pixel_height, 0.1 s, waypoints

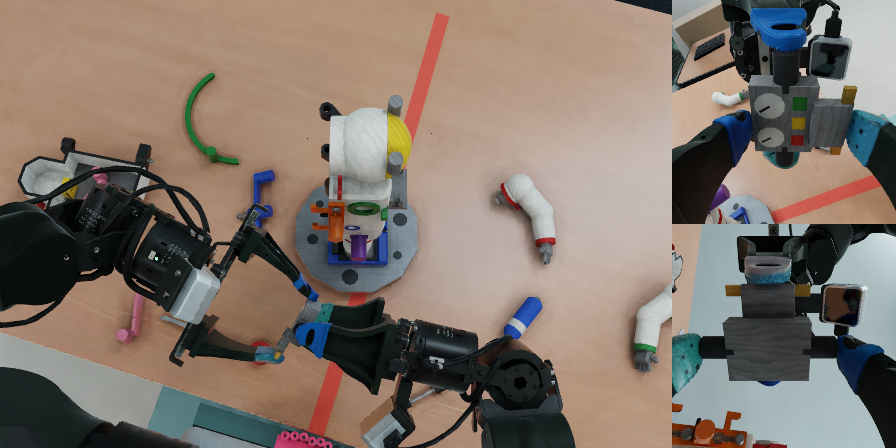R -23 677 124, -97 -8 22, 0 -93 -37, 82. L -44 678 125, 87 17 -45, -49 32 -81, 57. Camera 912, 0 95 31, 100 0 0

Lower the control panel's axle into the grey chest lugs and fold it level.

R326329234500499500513 L290325235501500500459
